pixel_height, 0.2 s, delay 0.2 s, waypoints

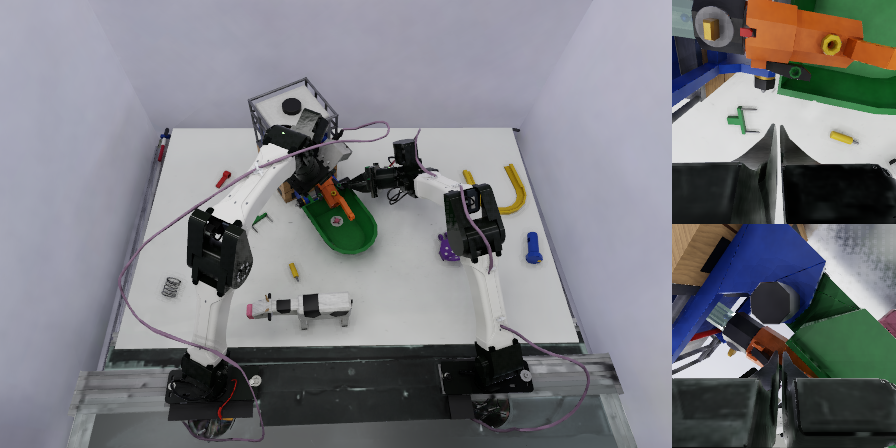R 40 885 659, -95 31 8, 16 66 -73, 0. L -59 823 591, 18 92 34, 65 14 -75, 0. Camera 981, 2 86 52, 100 -2 0

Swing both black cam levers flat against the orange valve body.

R343184108503505499500 L305191158500500500500
